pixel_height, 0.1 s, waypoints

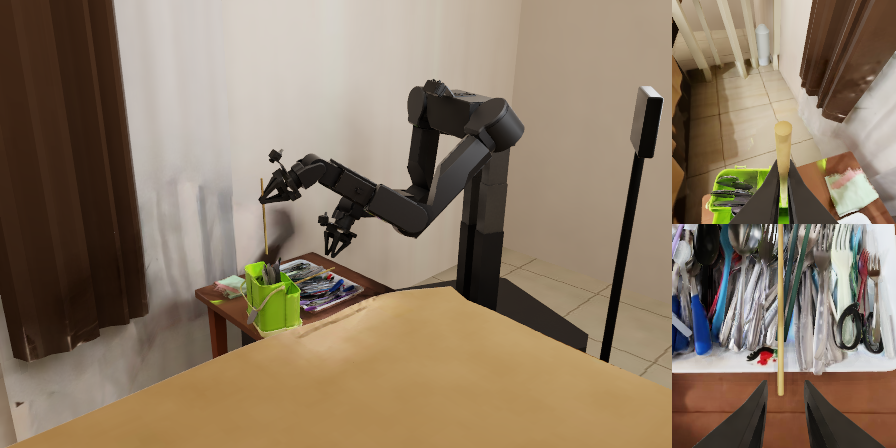R -18 784 1866, -39 85 -36, -66 1 75, 27. L -198 516 1606, -82 47 -33, -40 -5 91, 5. Camera 868, 0 34 94, 100 0 0

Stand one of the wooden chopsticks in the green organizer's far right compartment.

R332258067503500499501 L258201350498498499495
